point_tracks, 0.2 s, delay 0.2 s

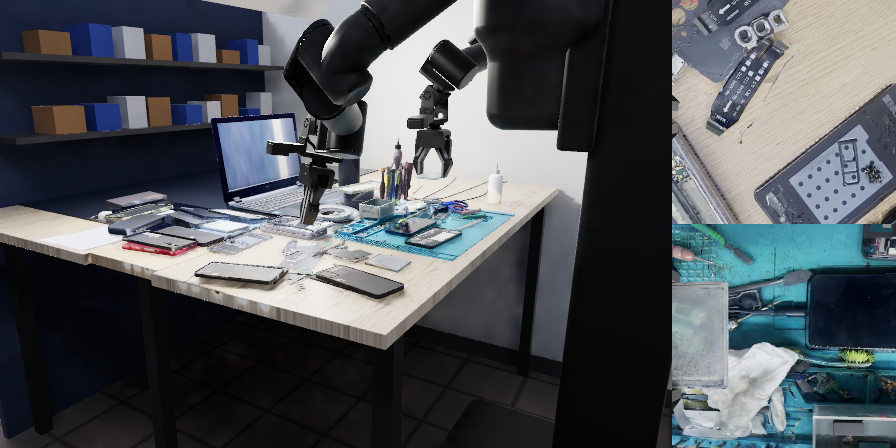R 267 -140 1426, 1 97 25, -84 -13 53, 63. L -66 -16 1203, -21 96 16, -43 -24 87, 8. Camera 352, 0 -97 -26
0: (433.9, 129.8, 1.396)
1: (446.5, 174.9, 1.404)
2: (418.2, 172.5, 1.448)
10: (318.2, 166.9, 1.184)
11: (305.5, 215.9, 1.215)
12: (310.1, 218.6, 1.191)

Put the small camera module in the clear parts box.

0: (433.9, 129.8, 1.396)
1: (445.7, 174.8, 1.406)
2: (418.9, 172.5, 1.447)
10: (333.3, 150.1, 1.202)
11: (323.7, 198.4, 1.243)
12: (325.1, 200.5, 1.224)
